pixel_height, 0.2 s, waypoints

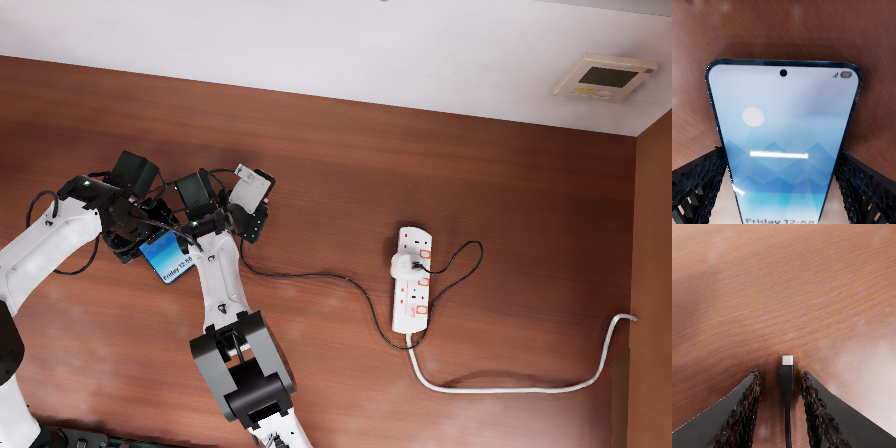R -159 949 287, 30 82 49, 85 -1 -52, 29. L -363 950 221, 1 100 -1, 77 0 64, 75. Camera 963, 0 97 25, 100 0 0

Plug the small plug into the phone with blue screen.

R258208010498499500471 L155240002498499501459
